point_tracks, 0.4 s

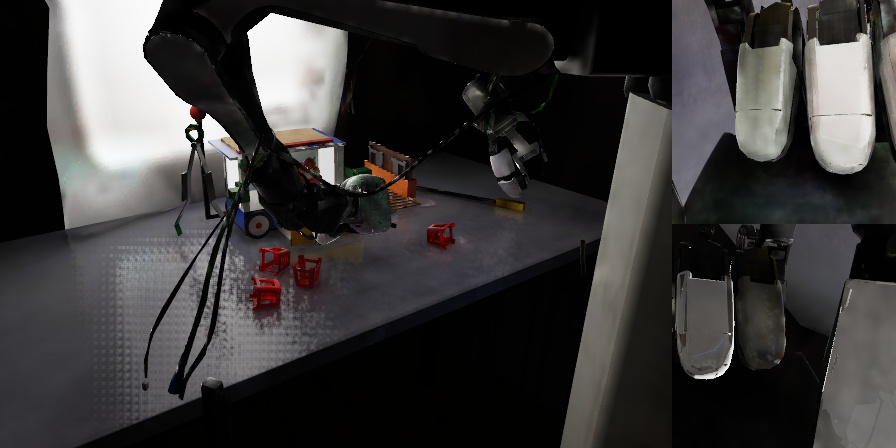R 372 -74 1127, -7 90 43, -57 32 -76, 35, tips 41 100 68, 43 40 74, 27 74 5, 41 73 -7, 56 69 -19. L 0 12 950, -18 70 69, 89 -18 42, 27, tips 34 -100 73, 36 -47 76, 19 -74 13, 33 -75 -3, 47 -74 -14. Camera 412, 0 -92 -38
0: (532.2, 130.2, 1.075)
1: (523.0, 184.0, 1.148)
2: (514.6, 191.2, 1.106)
3: (0.041, 0.100, 0.068)
4: (0.043, 0.040, 0.074)
5: (0.027, 0.074, 0.005)
6: (0.041, 0.073, -0.007)
7: (0.056, 0.069, -0.019)
10: (350.0, 178.0, 0.868)
11: (348.3, 228.7, 0.960)
12: (323.9, 233.8, 0.940)
13: (0.034, -0.100, 0.073)
14: (0.036, -0.047, 0.076)
15: (0.019, -0.074, 0.013)
16: (0.033, -0.075, -0.003)
17: (0.047, -0.074, -0.014)

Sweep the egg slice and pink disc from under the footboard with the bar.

0: (531.2, 130.8, 1.075)
1: (522.2, 184.1, 1.150)
2: (512.9, 192.2, 1.104)
10: (350.0, 178.0, 0.868)
11: (349.9, 228.3, 0.961)
12: (322.2, 234.2, 0.939)
14: (0.036, -0.048, 0.076)
